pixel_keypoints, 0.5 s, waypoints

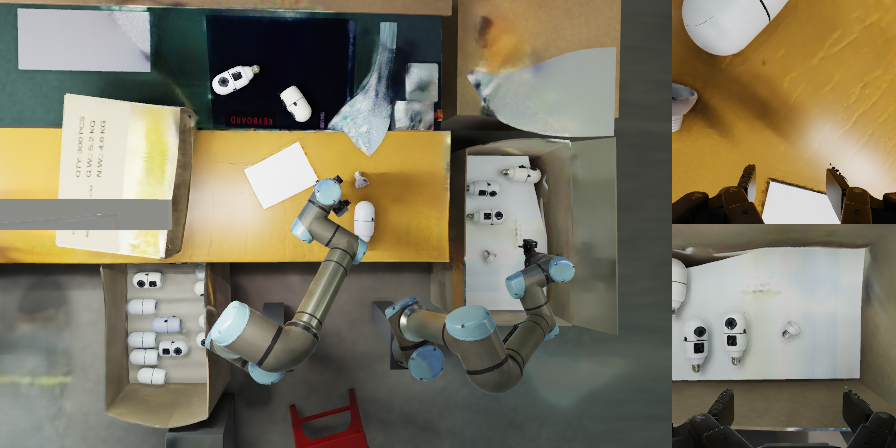R 648 125 2126, -9 -4 100, -1 100 4, 87. L -45 -104 2016, -8 -4 100, -75 66 -3, 59. Camera 2660, 8 4 -100

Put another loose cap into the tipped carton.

R698558500684528500683578500 L532423500517430499536420500
